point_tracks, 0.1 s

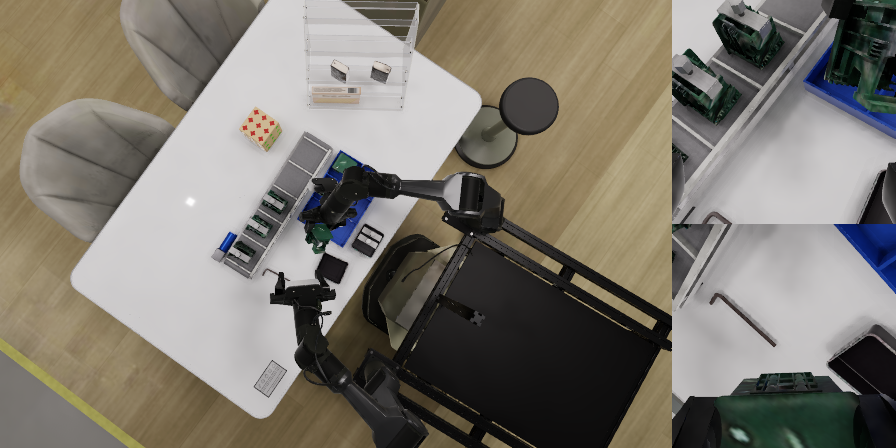R -46 9 1017, -41 48 78, 87 -7 50, 50. L -94 137 965, -19 -66 73, 97 -2 23, 79. Camera 1187, 0 -5 -100
0: (337.0, 204.3, 0.924)
1: (307.6, 228.2, 1.000)
2: (330.3, 226.3, 1.034)
10: (305.7, 315.4, 0.878)
11: (318.4, 275.5, 0.977)
12: (280.5, 277.7, 0.954)

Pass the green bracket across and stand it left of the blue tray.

0: (340.8, 204.6, 0.925)
1: (310.2, 231.4, 0.989)
2: (328.2, 234.3, 1.016)
10: (311.2, 315.6, 0.875)
11: (328.3, 274.6, 0.966)
12: (290.1, 271.4, 0.941)
